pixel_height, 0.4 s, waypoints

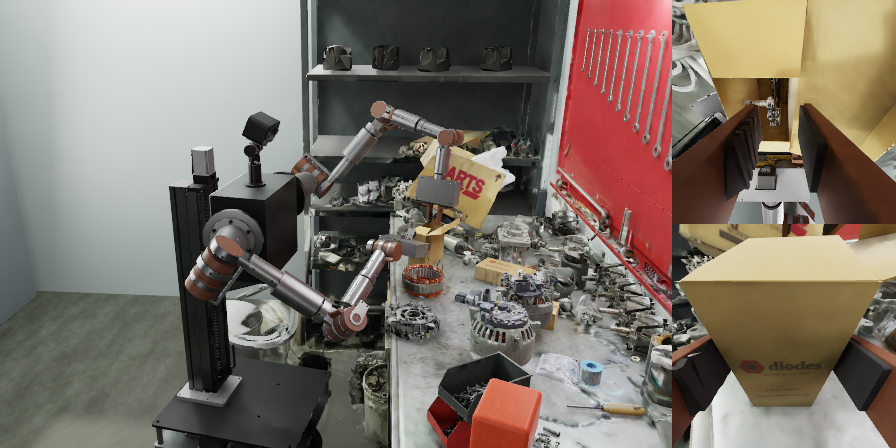R 281 761 1880, 60 26 76, 79 0 -62, 68. L 337 687 1919, -10 99 -13, 80 0 -60, 25. Base. Camera 848, 0 34 94, 100 0 0

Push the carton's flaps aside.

R418244087500502500494 L430221154485500511475 B500500500
